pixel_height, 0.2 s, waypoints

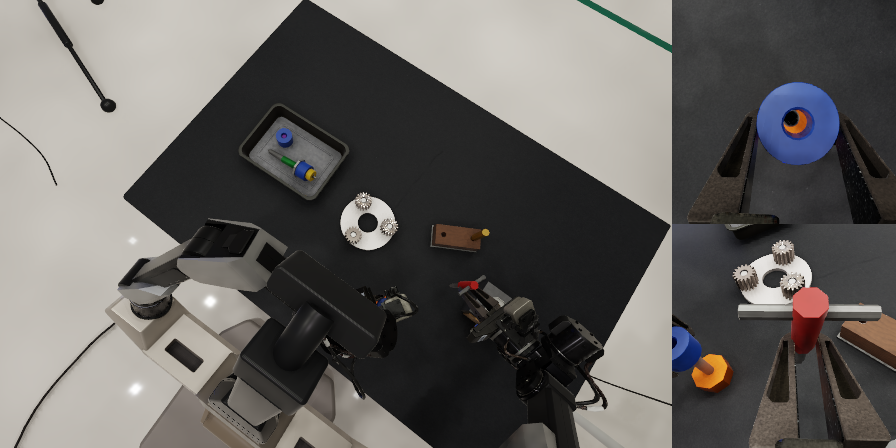R 255 675 21, -53 35 77, 84 12 53, 15. L 107 751 -16, 59 77 23, 36 0 -93, 43. Camera 855, 0 98 22, 100 0 0

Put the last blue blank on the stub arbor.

R466289180500500500485 L385308097500499500457
